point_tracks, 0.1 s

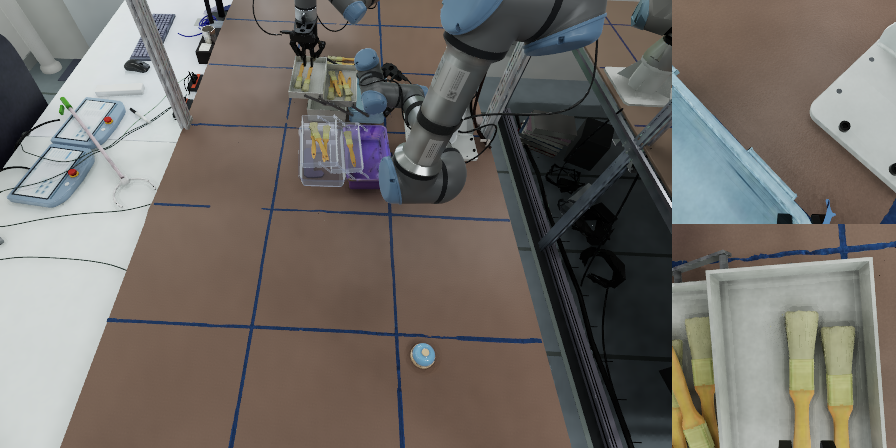R -107 -627 1436, -2 56 83, -99 -12 5, 22. L 188 -438 1444, 31 26 92, 67 63 -40, 16. Camera 1009, 2 -56 -83
0: (307.1, 32.5, 1.337)
1: (313.8, 63.4, 1.435)
2: (303.1, 62.4, 1.438)
10: (377.9, 94.3, 1.334)
11: (387.4, 114.5, 1.437)
12: (380.8, 109.8, 1.451)

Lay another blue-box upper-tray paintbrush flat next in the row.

0: (306.8, 33.1, 1.335)
1: (313.4, 63.9, 1.433)
2: (302.8, 63.0, 1.435)
10: (377.8, 94.4, 1.334)
11: (385.9, 113.5, 1.440)
12: (382.3, 110.9, 1.448)
